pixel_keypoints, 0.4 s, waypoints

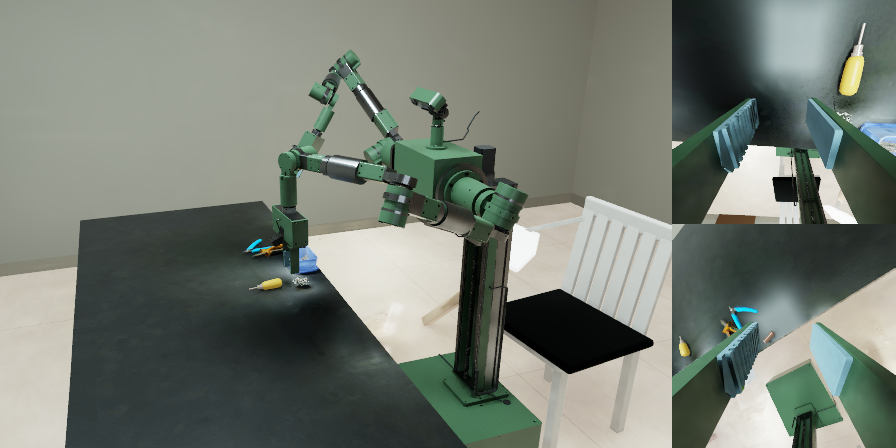R -141 -179 2177, -47 87 13, 17 -5 98, 45. L -119 110 1657, 1 94 33, -41 -30 86, 44. Camera 785, 0 -94 -34

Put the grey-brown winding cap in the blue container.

R460406472449458486459455476 L454498500452554502461569498
